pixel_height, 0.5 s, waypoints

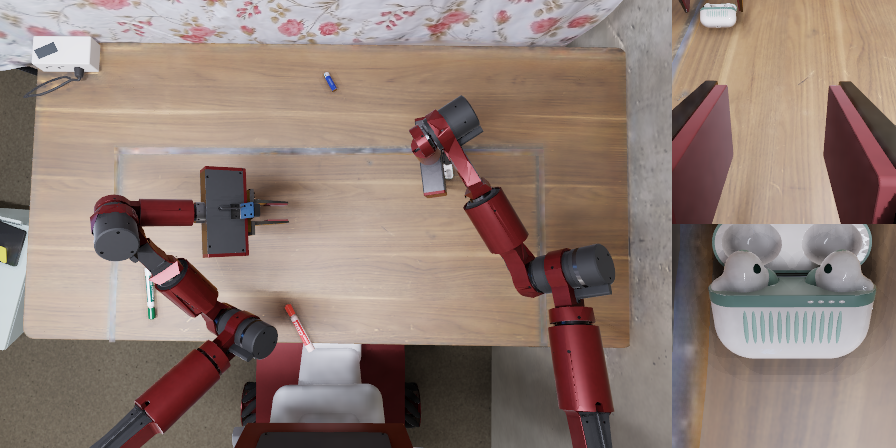R 233 998 190, 30 95 3, 11 0 -99, 78. L -109 831 66, 87 50 4, 5 -1 -100, 28. Camera 1049, 0 100 5, 100 0 0

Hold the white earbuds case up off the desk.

R434168019500500500498 L280213218500500500499
